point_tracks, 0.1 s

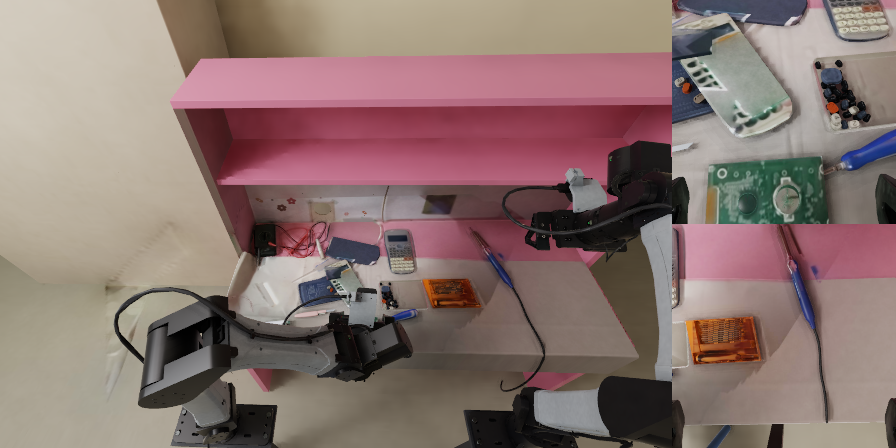R 428 29 618, 3 24 97, 100 3 -3, 98. L 63 220 750, 14 -17 98, 99 3 -14, 94. Camera 801, -2 -66 -75
0: (605.3, 224.3, 0.501)
1: (525.2, 238.1, 0.620)
2: (587.5, 239.9, 0.616)
10: (359.5, 344.9, 0.633)
11: (387.3, 319.2, 0.742)
12: (339.0, 315.9, 0.758)

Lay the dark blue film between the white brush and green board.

0: (605.4, 224.2, 0.501)
1: (525.3, 238.0, 0.620)
2: (587.5, 239.8, 0.616)
10: (340.4, 328.0, 0.654)
11: (375.9, 317.4, 0.754)
12: (334.2, 300.6, 0.782)
